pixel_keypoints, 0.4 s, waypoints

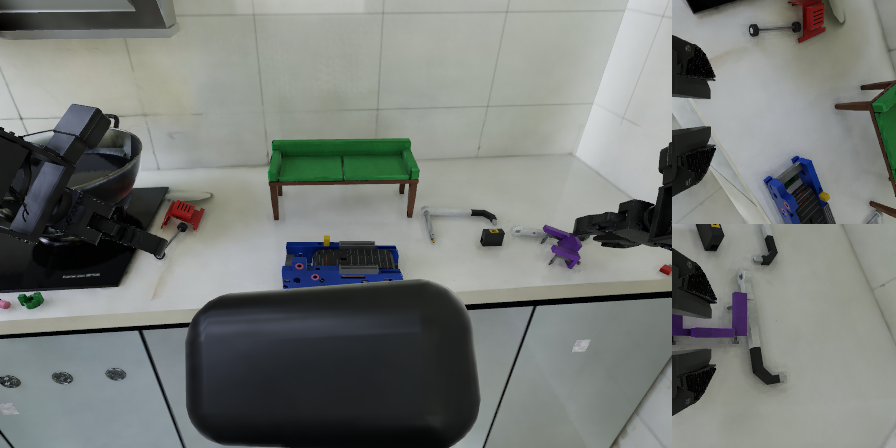R 515 23 846, -8 17 98, 94 34 2, 29. L -296 31 653, 27 32 91, 90 24 -36, 25. Camera 562, 0 -83 -55

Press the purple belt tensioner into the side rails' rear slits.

R786506537730513532755527532 L250491500324536499301523501
